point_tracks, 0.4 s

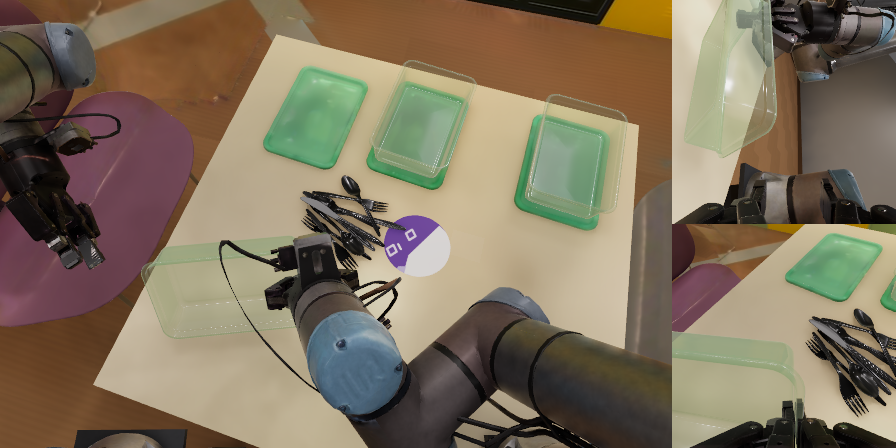R -46 77 682, -21 -14 97, 96 -19 18, 3. L -341 47 618, 54 84 -9, -5 -7 -100, 46. Camera 769, 0 -42 -91
0: (319.3, 299.9, 0.566)
1: (297.5, 277.6, 0.680)
2: (312.7, 274.4, 0.684)
10: (40.2, 185.2, 0.629)
11: (67.2, 259.2, 0.585)
12: (96.8, 259.2, 0.651)

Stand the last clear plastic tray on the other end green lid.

0: (318.3, 277.3, 0.560)
1: (298.6, 274.2, 0.676)
2: (312.1, 271.7, 0.680)
10: (40.2, 185.2, 0.629)
11: (67.3, 259.3, 0.585)
12: (97.0, 259.2, 0.651)
